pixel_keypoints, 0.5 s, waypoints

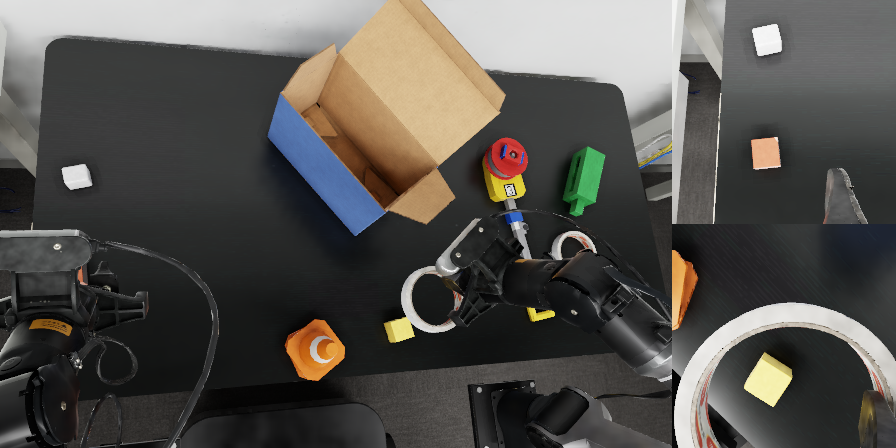R 169 78 722, -43 7 90, 64 -68 36, 11. L -272 54 534, -24 -35 91, 97 0 26, 37. Camera 850, 25 -24 -94

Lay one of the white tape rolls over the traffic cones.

R580631456527640462532620456 L217668500279574501216576499
